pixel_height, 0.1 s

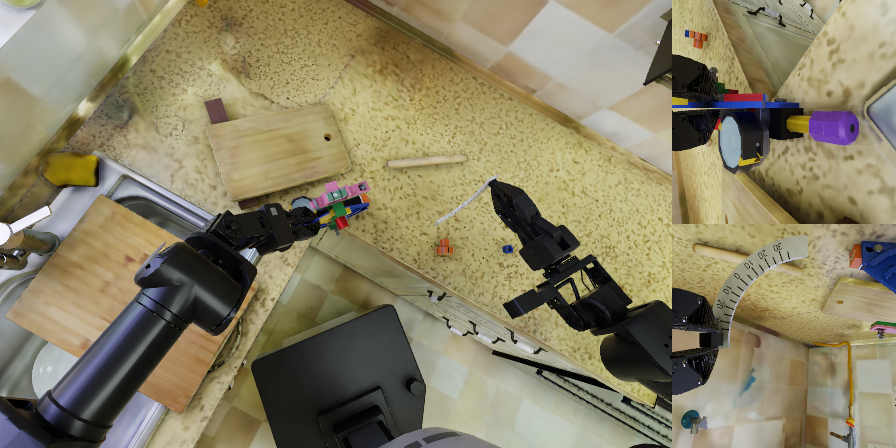R 401 584 194, -44 27 86, -17 -96 21, 14. L 58 716 147, 65 71 27, -38 0 92, 6. Camera 799, 14 97 19, 99 -14 0

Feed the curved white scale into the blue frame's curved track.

R491192214503499496486 L316222082500500500494
